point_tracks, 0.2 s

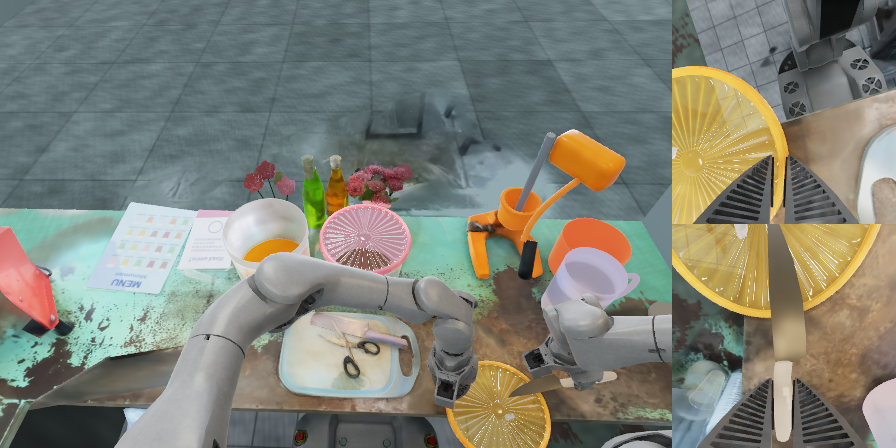R 545 353 941, 42 57 71, -12 -74 67, 21. L 272 402 985, 17 69 70, -92 -14 36, 12. Camera 1036, -3 -66 -75
0: (575.0, 361.9, 0.857)
1: (580.6, 388.5, 0.928)
2: (571.4, 370.7, 0.955)
10: (451.9, 371.0, 0.901)
11: (443.7, 391.2, 0.991)
12: (457.6, 395.1, 0.979)

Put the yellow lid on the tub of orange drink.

0: (589.4, 356.8, 0.879)
1: (588.6, 382.2, 0.954)
2: (584.8, 373.7, 0.968)
10: (452.0, 371.0, 0.901)
11: (446.3, 391.9, 0.989)
12: (454.9, 394.4, 0.982)
